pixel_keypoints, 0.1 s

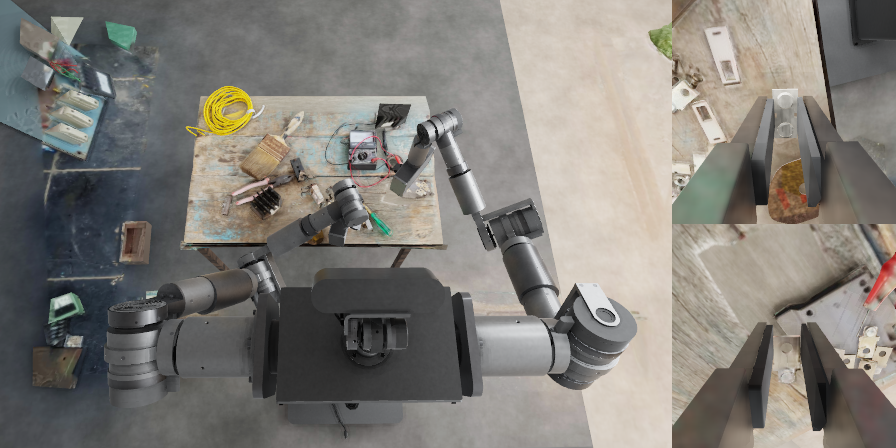R 222 -120 1264, -1 36 93, 62 -73 29, 13. L 18 19 1222, 0 35 94, -24 91 -34, 10. Camera 1203, 1 -35 -94

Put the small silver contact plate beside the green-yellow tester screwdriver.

R579419526569449525574442522 L512495521510520520511511518
